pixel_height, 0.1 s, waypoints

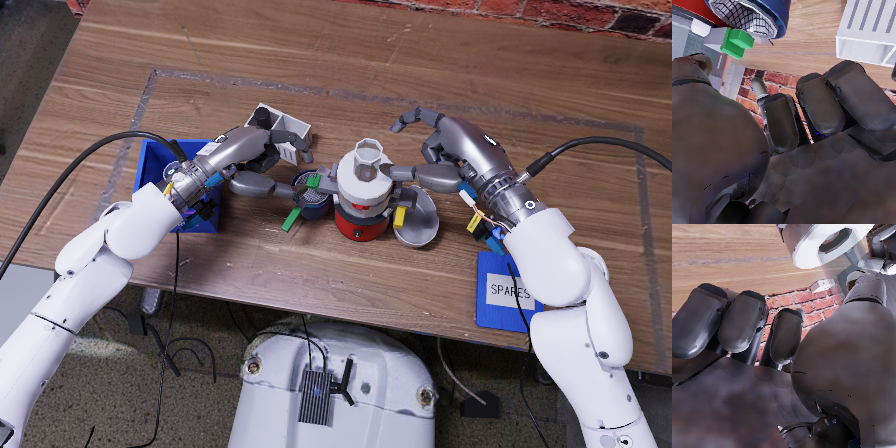R 86 583 340, -74 64 22, -30 -1 -96, 56, tips -57 -131 233, -55 -196 234, -20 -138 138, 3 -141 131, 16 -149 122. L -53 675 350, 76 64 -11, 15 0 99, 42, tips -73 145 213, -71 196 214, -36 150 119, -14 155 117, 2 161 108. Camera 810, 0 93 36, 100 0 0

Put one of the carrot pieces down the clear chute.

R400148233500501499503t500500500i500500500r500500500 L301174137500501501503t500500500i500499500
